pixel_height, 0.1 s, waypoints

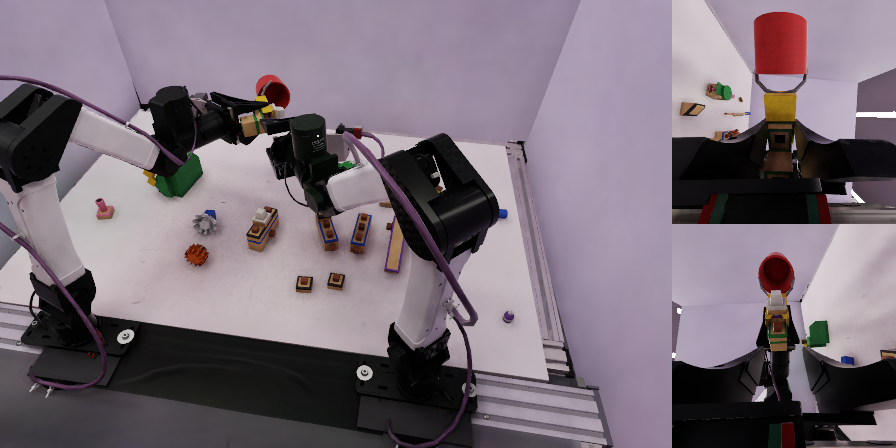R -127 494 739, -33 12 94, 8 99 -10, 61. L -154 495 825, 70 2 71, -5 -100 7, 39. Camera 727, 0 71 70, 100 0 0

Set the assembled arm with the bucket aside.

R271134237501501501501 L264113233500500499488
